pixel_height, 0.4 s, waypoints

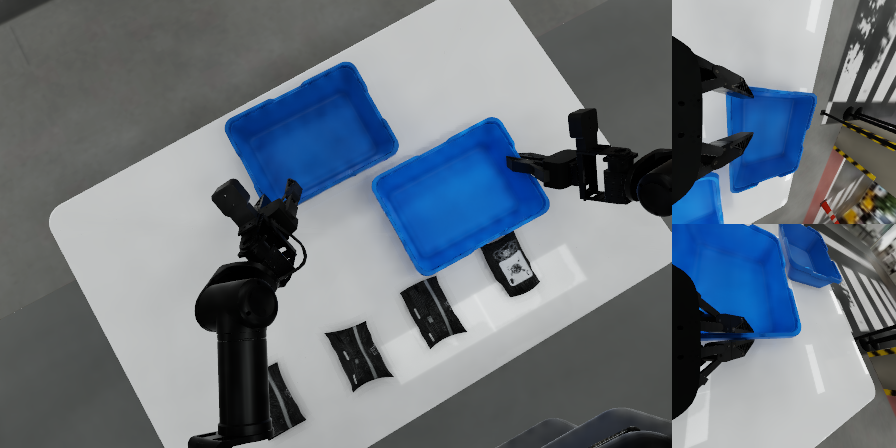R 387 1120 311, -53 77 35, 82 36 44, 11. L -115 1046 227, 2 76 65, 83 -38 42, 59. Camera 1167, 0 99 15, 100 0 0

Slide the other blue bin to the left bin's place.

R511160046500500500489 L258184117498499501501
